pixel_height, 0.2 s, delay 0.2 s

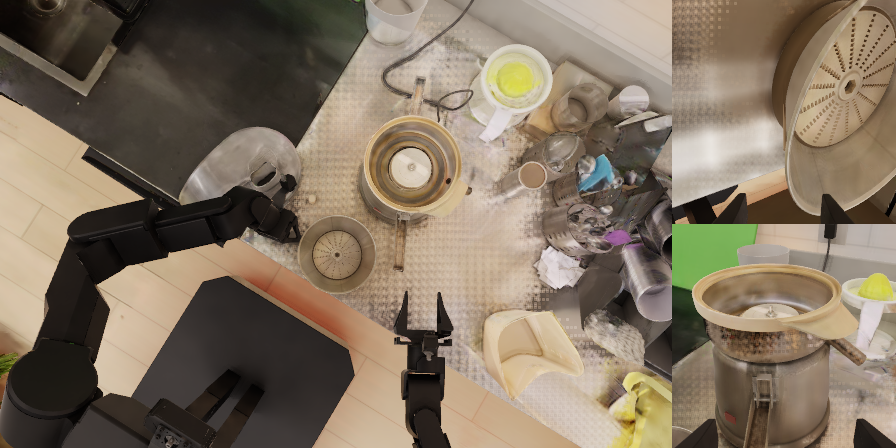R 165 1121 -46, 4 13 99, 100 0 -4, 59. L -101 1301 86, 47 81 -34, 76 -57 -30, 32. Camera 1392, 0 100 9, 100 0 0

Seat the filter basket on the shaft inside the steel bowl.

R423298271500500500501 L297239074500499500501
